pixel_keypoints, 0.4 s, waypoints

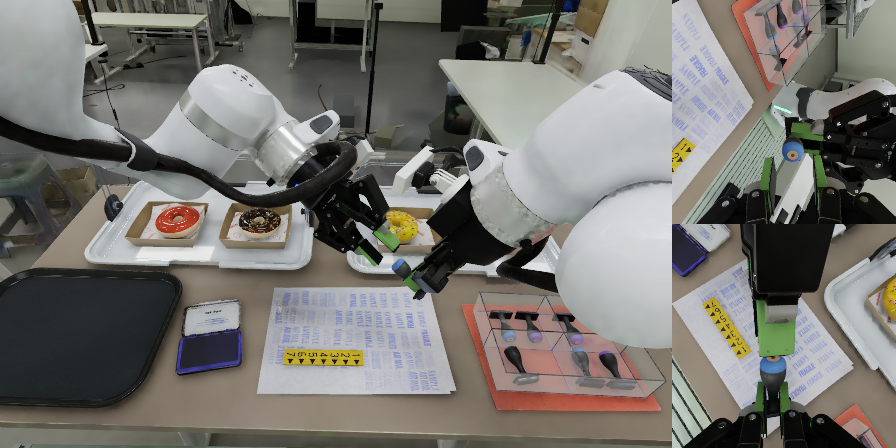R 114 78 544, -40 52 75, 56 -51 65, 14. L 67 36 552, 70 71 -6, 53 -57 -63, 37. Camera 573, 3 -78 -63

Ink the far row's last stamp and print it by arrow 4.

R636519499577588508583575491 L504472504576543499550576504
